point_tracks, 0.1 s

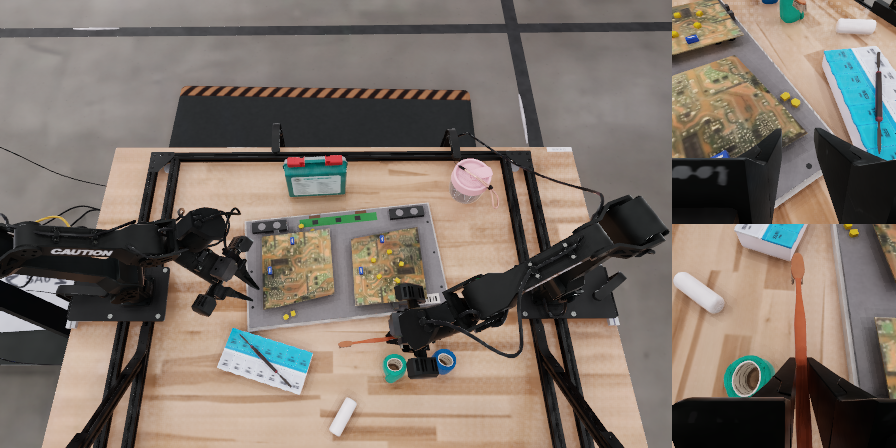R 114 231 922, -57 40 72, -10 -90 43, 8. L -181 145 969, 72 56 41, -42 82 -38, 22. Camera 1027, -1 -42 -91
0: (435.1, 323.5, 0.836)
1: (393.2, 345.0, 0.916)
2: (391.1, 331.3, 0.928)
10: (203.5, 262.7, 0.920)
11: (245.9, 300.9, 0.962)
12: (255.6, 283.6, 0.977)

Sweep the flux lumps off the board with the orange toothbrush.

0: (466.3, 340.2, 0.827)
1: (420.7, 359.3, 0.907)
2: (418.8, 349.2, 0.916)
10: (199.0, 283.1, 0.896)
11: (234.4, 329.2, 0.931)
12: (248.3, 313.3, 0.945)
